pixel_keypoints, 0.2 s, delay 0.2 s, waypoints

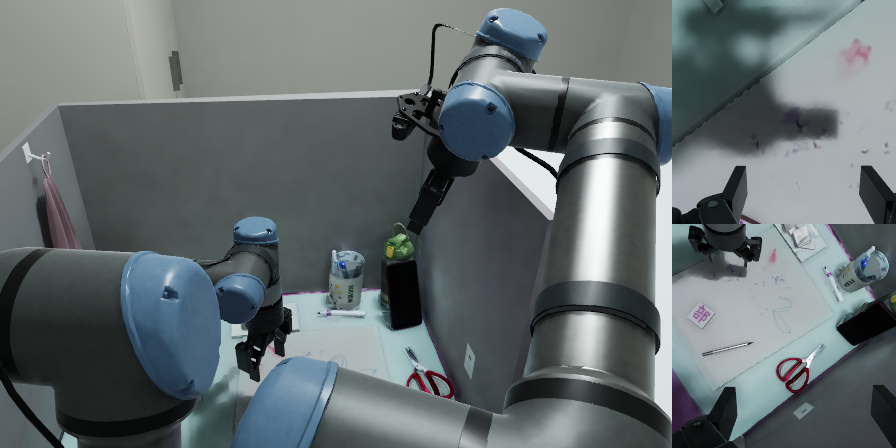R 135 -16 832, -22 64 74, 44 -61 66, 87. L -135 281 1067, 0 87 49, 52 -42 74, 74. Camera 869, 0 -87 -50

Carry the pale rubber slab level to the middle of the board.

R552456639534568614531504615 L408590555418640553408682551
